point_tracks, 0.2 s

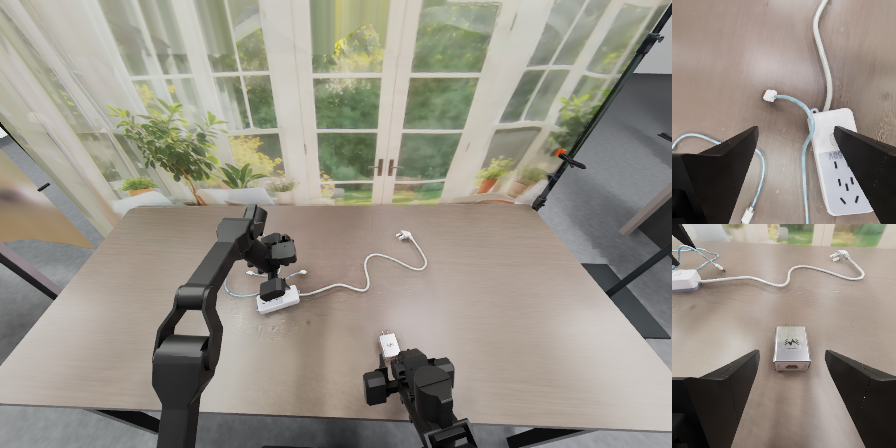R 138 307 613, -15 -22 96, 98 -11 13, 64. L -142 146 755, 40 54 75, 17 75 -63, 74. Camera 693, 1 -72 -70
0: (419.8, 402.0, 0.497)
1: (378.5, 360.3, 0.607)
2: (413.2, 353.8, 0.618)
10: (260.4, 256.7, 0.666)
11: (286.9, 290.5, 0.726)
12: (285.2, 261.5, 0.785)

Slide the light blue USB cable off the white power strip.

0: (419.8, 402.0, 0.497)
1: (378.4, 360.4, 0.607)
2: (413.1, 353.8, 0.618)
10: (255.3, 256.6, 0.659)
11: (282.6, 290.4, 0.719)
12: (281.0, 261.6, 0.778)
